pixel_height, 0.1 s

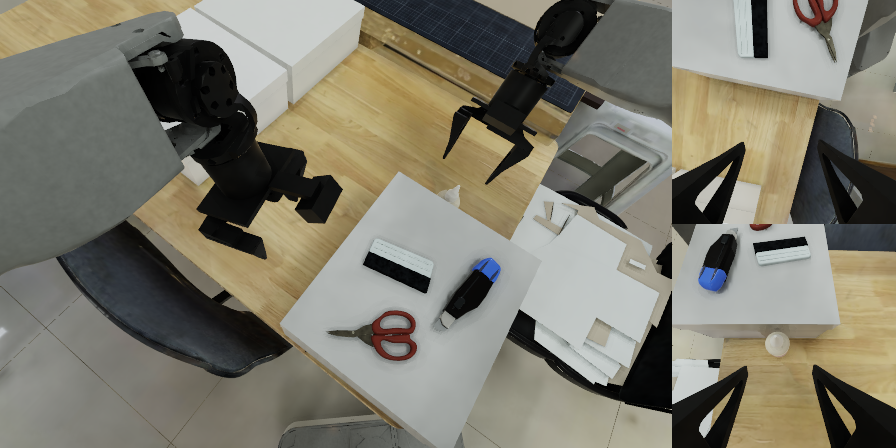R 251 455 328, -36 79 -50, -81 1 59, 76. L -47 409 191, 28 95 -13, -41 0 -91, 88. Camera 578, 7 90 42, 100 -8 0

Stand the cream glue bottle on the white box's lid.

R464173113499499500501 L275223169500500500501
